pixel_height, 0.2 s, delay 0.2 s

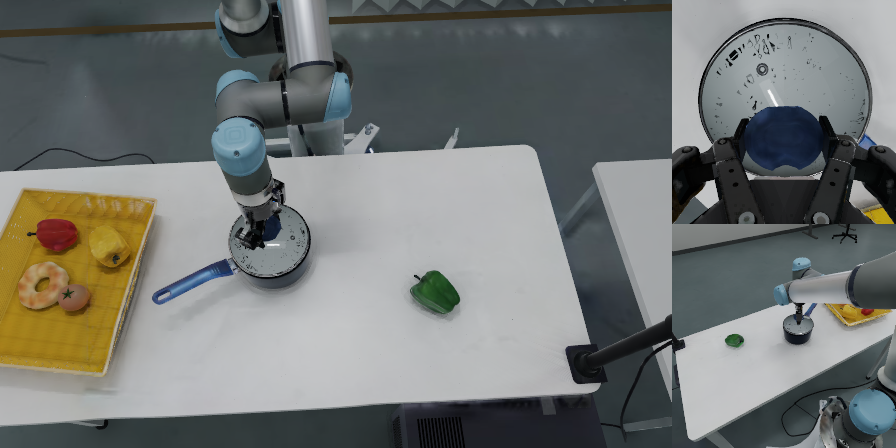R -158 891 436, 0 100 0, -46 0 -89, 63. Camera 1022, -2 89 45, 100 2 0

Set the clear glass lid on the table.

R267228144500500500460
